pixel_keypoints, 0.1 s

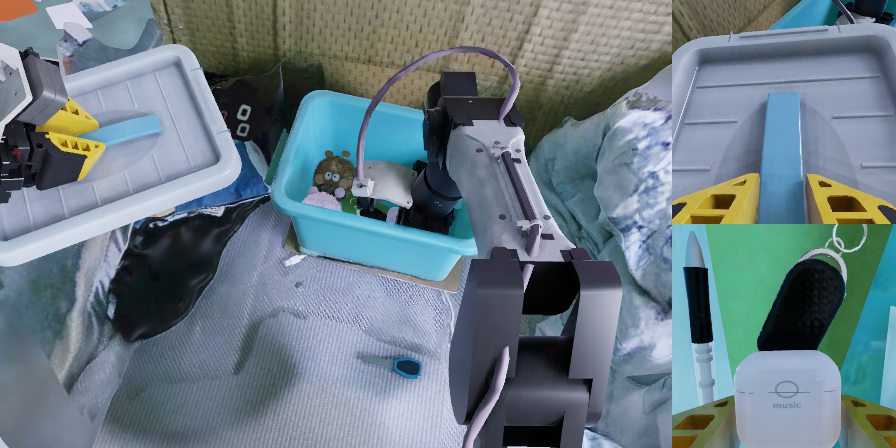R 101 0 747, -21 40 89, 21 -87 44, 44. L -248 -86 541, 73 -11 67, 41 86 -31, 22. Camera 704, 0 -46 -89

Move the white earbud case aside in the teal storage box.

R610443511575529513582476508 L124373500259390503250352497
